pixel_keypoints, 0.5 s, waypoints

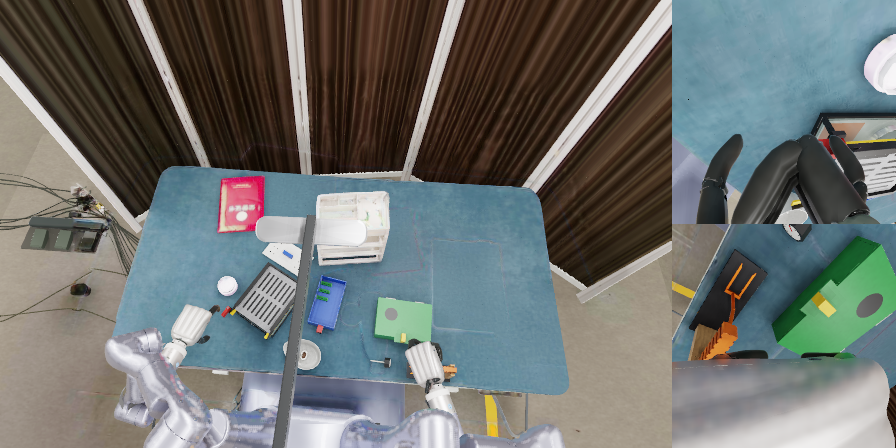R 247 353 1174, 14 6 99, -57 -81 13, 30, tips -14 96 114, -32 118 142, -31 74 86, -43 74 67, -58 71 57. L -371 298 1252, 46 33 83, 32 -93 19, 74, tips 26 82 133, 44 141 146, 34 77 77, 47 83 63, 62 81 51. Camera 1320, 1 -45 -89

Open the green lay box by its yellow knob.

R571706530582676522564661520t500500499i500500500 L359649498394632499381683497t500500500i500499500
